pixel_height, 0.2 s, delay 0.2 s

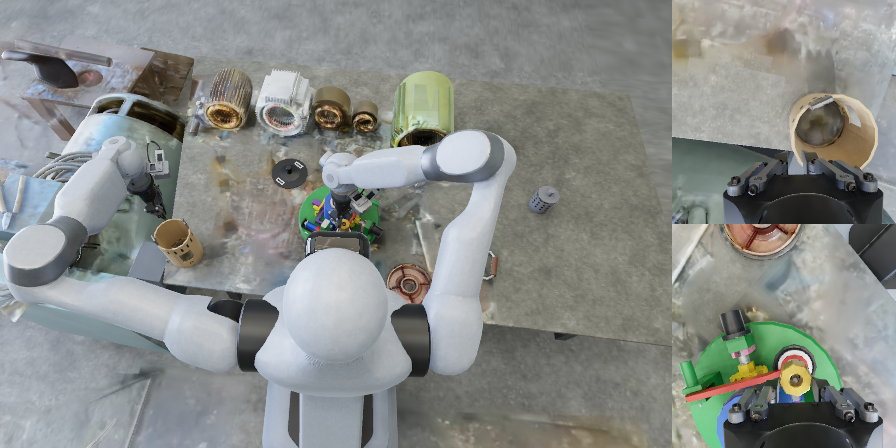R 36 1123 589, 3 100 2, -72 3 -69, 36. L -514 1109 607, 0 100 0, 21 0 -98, 16. Camera 1291, 1 89 46, 100 -1 0

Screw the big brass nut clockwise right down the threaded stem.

R344224166501568502464 L164215182500500500499
